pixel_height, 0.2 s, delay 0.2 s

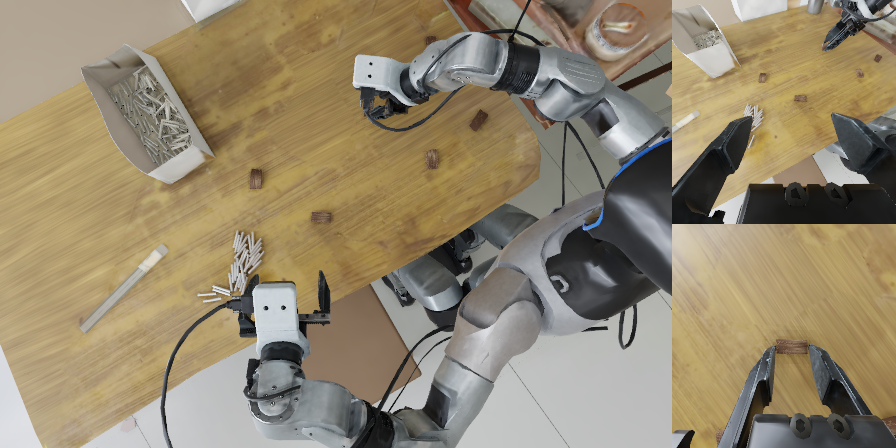R 58 709 320, -50 86 7, 11 -1 99, 34. L -71 597 14, -1 60 80, 100 -2 3, 82. Camera 742, -1 99 15, 100 1 0

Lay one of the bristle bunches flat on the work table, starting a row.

R372104039501497502494 L288280144
